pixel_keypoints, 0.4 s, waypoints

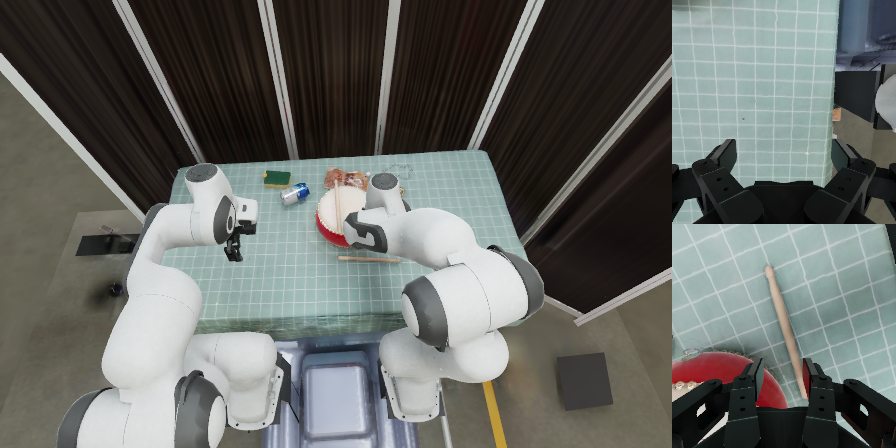R 132 53 1176, 2 51 86, -34 81 -47, 36. L -284 64 1020, 3 54 84, 5 84 -54, 85. Camera 1202, -2 -51 -86

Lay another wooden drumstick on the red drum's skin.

R541522577539537568539553572
